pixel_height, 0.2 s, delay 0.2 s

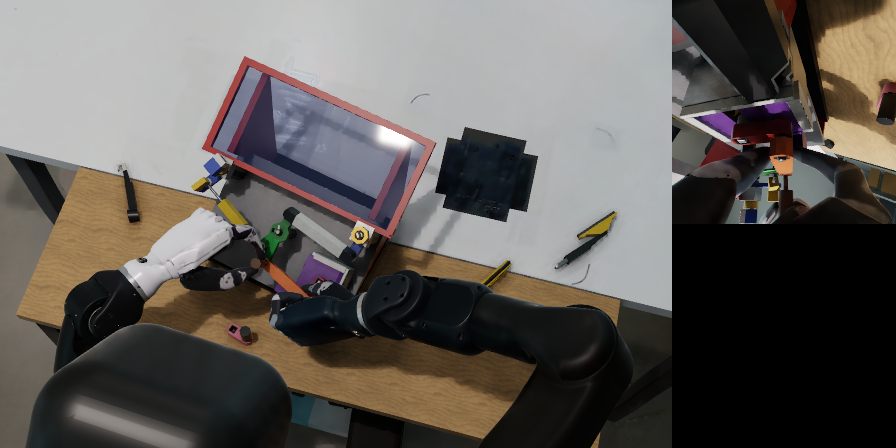R -49 1202 441, -34 58 74, -67 40 -62, 13, tips 1 93 167, 1 131 179, -12 97 120, -32 101 120, -51 103 119. L -102 1161 471, 76 64 -8, 44 -42 80, 12, tips -13 113 154, -13 153 160, 5 116 106, 20 117 104, 41 119 105. Camera 1315, 0 91 41, 100 0 0

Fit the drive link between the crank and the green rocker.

R300295113500500500487t500500500i500500500 L260263150499500500488t500500500i500500500m500500500
